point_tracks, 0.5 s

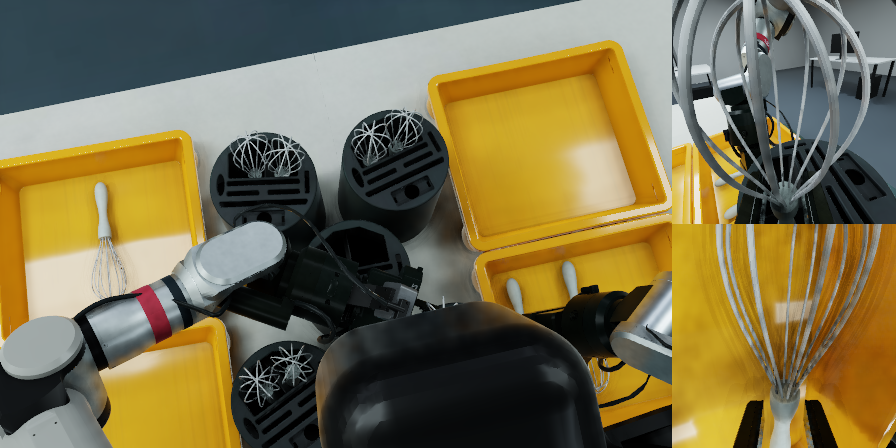R 305 165 1059, -38 17 91, -92 8 -39, 24. L 134 130 834, 94 33 0, -32 93 -19, 20. Camera 1097, 0 -23 -97
0: (583.0, 325.9, 0.950)
1: (540.1, 326.6, 1.068)
2: (517.7, 330.4, 1.051)
10: (352.9, 296.8, 0.834)
11: (439.4, 344.1, 0.830)
12: (448.8, 313.1, 0.838)

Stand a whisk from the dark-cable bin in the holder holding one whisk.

0: (582.4, 325.9, 0.951)
1: (533.5, 327.5, 1.064)
2: (523.3, 329.3, 1.056)
10: (352.8, 296.1, 0.835)
11: (434.0, 360.2, 0.827)
12: (453.5, 296.5, 0.844)
